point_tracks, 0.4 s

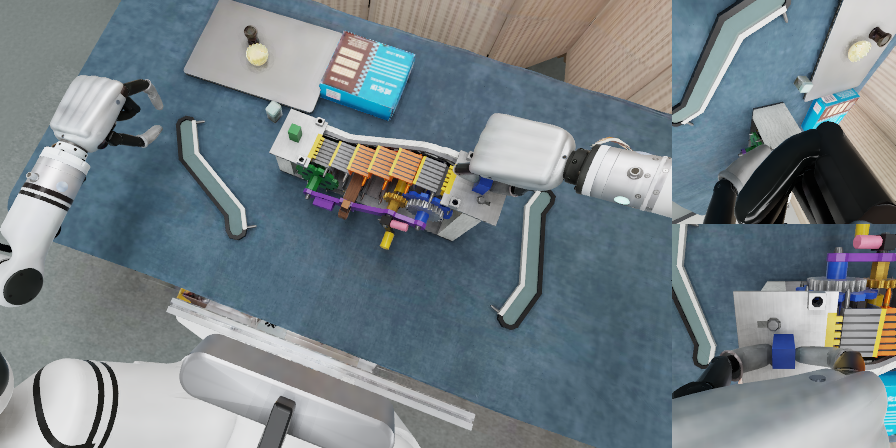R 218 -61 570, -1 25 97, -92 -39 9, 17, tips 3 100 118, -8 118 144, -14 81 85, -30 80 74, -46 82 66. L -288 -172 625, 68 -6 73, 14 -97 -21, 25, tips 8 97 121, 27 120 144, 22 86 74, 40 82 70, 57 84 62. Camera 751, 1 -25 -97
0: (522.5, 146.7, 0.454)
1: (495.6, 187.5, 0.569)
2: (471.9, 177.9, 0.572)
3: (0.003, 0.100, 0.118)
4: (-0.008, 0.118, 0.144)
5: (-0.014, 0.081, 0.085)
6: (-0.030, 0.080, 0.074)
7: (-0.046, 0.082, 0.066)
10: (70.2, 106.0, 0.536)
11: (158.4, 103.4, 0.620)
12: (157.2, 132.2, 0.629)
13: (0.008, 0.097, 0.121)
14: (0.027, 0.120, 0.144)
15: (0.022, 0.086, 0.074)
16: (0.040, 0.082, 0.070)
17: (0.057, 0.084, 0.062)

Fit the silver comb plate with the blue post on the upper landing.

0: (521.2, 147.5, 0.455)
1: (489.2, 185.8, 0.570)
2: (476.4, 180.6, 0.572)
7: (-0.046, 0.082, 0.067)
10: (70.0, 106.0, 0.536)
11: (158.3, 101.7, 0.619)
12: (157.0, 133.8, 0.630)
14: (0.027, 0.119, 0.144)
